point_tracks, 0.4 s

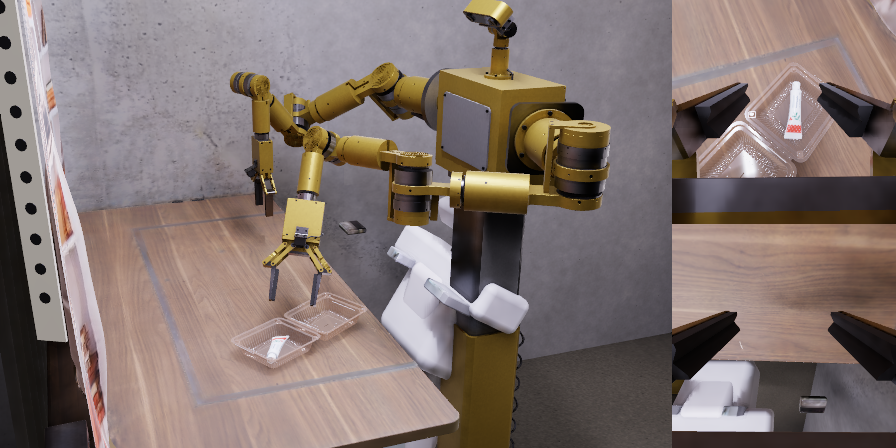R -212 -35 2329, 0 94 34, -36 -32 88, 91. L -93 168 1682, -13 96 -26, -99 -13 1, 76. Camera 856, 0 -94 -34
0: (263.0, 173.3, 2.288)
1: (269.6, 218.2, 2.280)
2: (259.1, 206.6, 2.378)
10: (300.0, 248.2, 1.713)
11: (269.9, 299.5, 1.682)
12: (314.6, 305.3, 1.681)

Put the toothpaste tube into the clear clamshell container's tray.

0: (262.9, 173.3, 2.288)
1: (269.7, 218.1, 2.280)
2: (259.1, 206.7, 2.378)
10: (312.4, 223.9, 1.697)
11: (286.1, 277.2, 1.664)
12: (331.9, 279.5, 1.663)
